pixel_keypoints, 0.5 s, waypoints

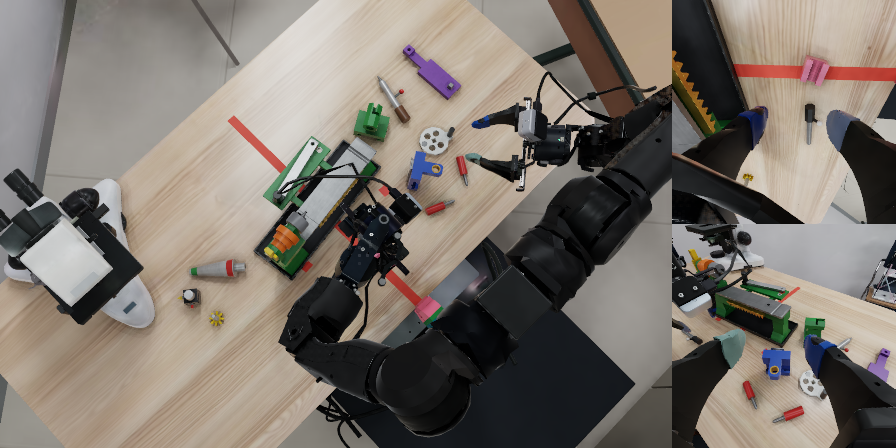R 238 -143 1252, -96 -7 26, 14 -96 25, 53. L 64 40 1330, -1 19 98, 67 73 -13, 52. Camera 1402, 0 -23 -97

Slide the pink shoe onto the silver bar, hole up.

R708382500635408499639346500 L549527540554571534534524537
